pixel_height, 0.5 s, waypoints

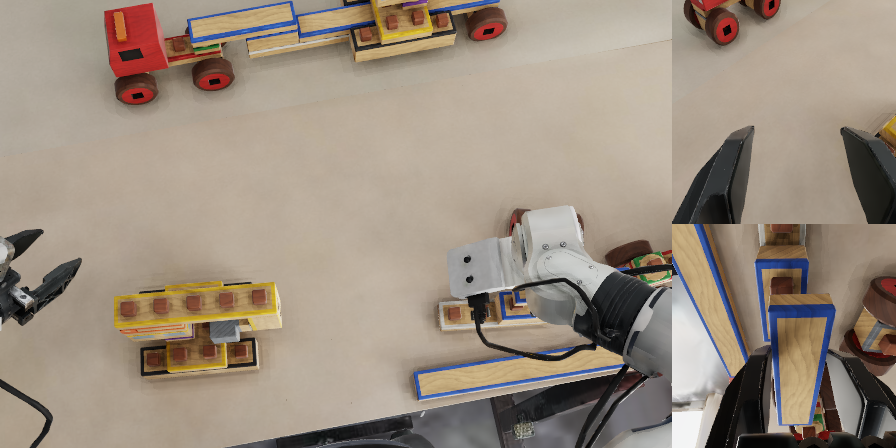R 221 841 210, 25 97 -1, -7 2 100, 31. L -293 810 239, 49 51 70, 82 0 -57, 49. Camera 929, 0 95 32, 100 0 0

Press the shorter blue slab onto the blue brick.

R541291086501500499469 L053251120500501500501
